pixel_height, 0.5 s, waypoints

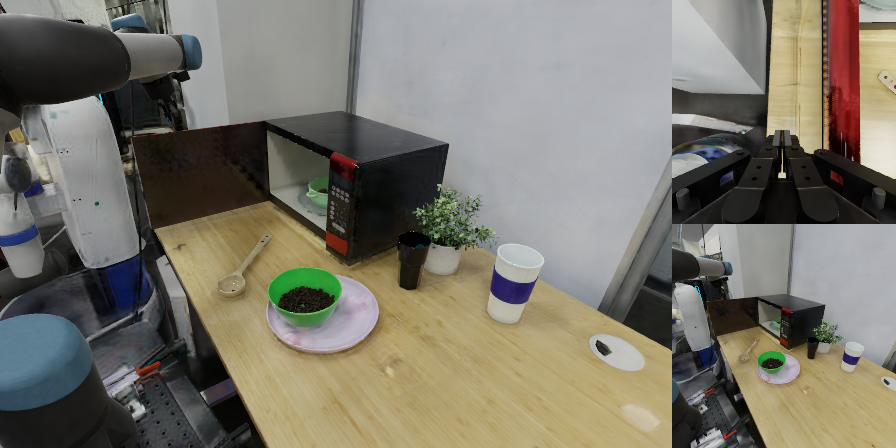R -451 308 1098, 20 97 16, 60 0 -80, 1. Camera 589, 1 49 87, 100 -1 0

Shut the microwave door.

R179132278500500500499
